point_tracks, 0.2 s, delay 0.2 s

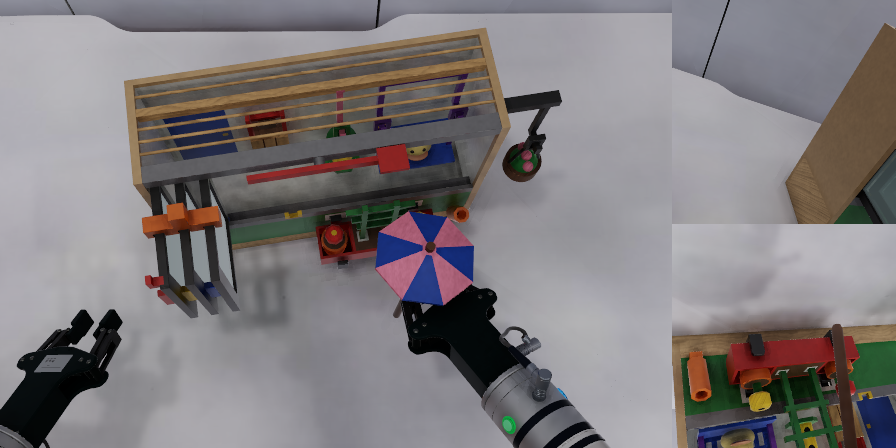R 78 55 718, -48 -59 65, -87 38 -31, 8. L -233 98 731, 30 -63 72, 90 -5 -43, 28. Camera 868, 0 -30 -96
0: (496.8, 373.0, 0.640)
1: (430.5, 276.1, 0.722)
2: (405.8, 287.9, 0.713)
10: (19.6, 428.3, 0.645)
11: (113.9, 326.1, 0.721)
12: (75.3, 325.9, 0.742)

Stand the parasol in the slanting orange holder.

0: (530.7, 365.9, 0.656)
1: (468.9, 251.0, 0.712)
2: (450.3, 260.1, 0.709)
10: (20.0, 428.4, 0.645)
11: (114.2, 326.2, 0.721)
12: (75.5, 326.0, 0.742)
